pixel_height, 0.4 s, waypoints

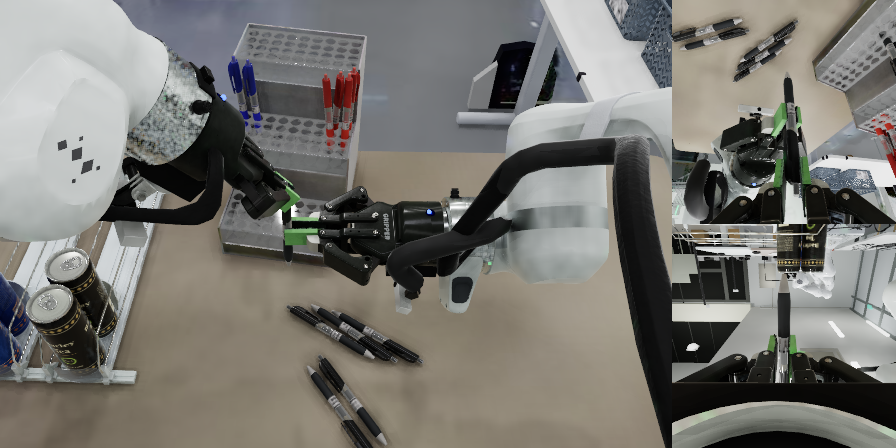R -34 512 421, -100 0 1, -1 0 -100, 10. L -43 446 419, 51 82 25, -44 0 90, 15. Camera 719, 2 76 65, 100 -2 0

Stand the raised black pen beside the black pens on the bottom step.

R308232211500500500518 L283190276500500500485
